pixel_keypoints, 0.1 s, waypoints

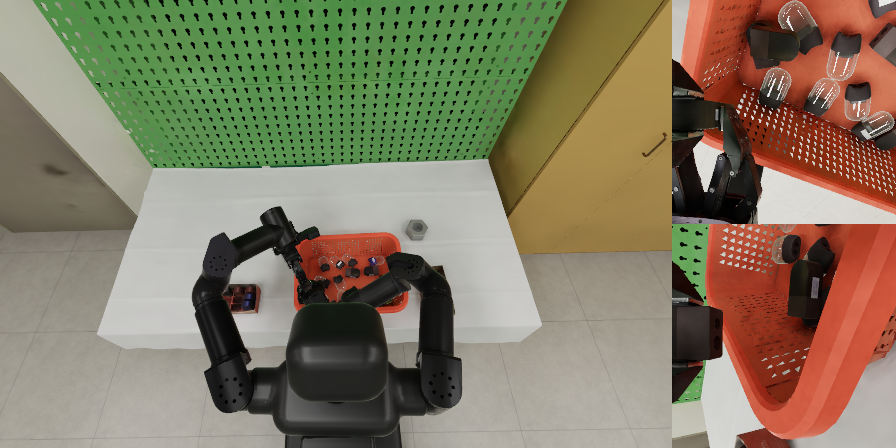R -115 236 1304, -40 -29 87, -86 44 -25, 36. L -129 205 1292, 32 85 42, 40 28 -87, 22. Camera 1403, -2 -53 -85

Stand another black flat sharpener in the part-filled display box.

R481615500478585502461599499 L454543500467583507465580492
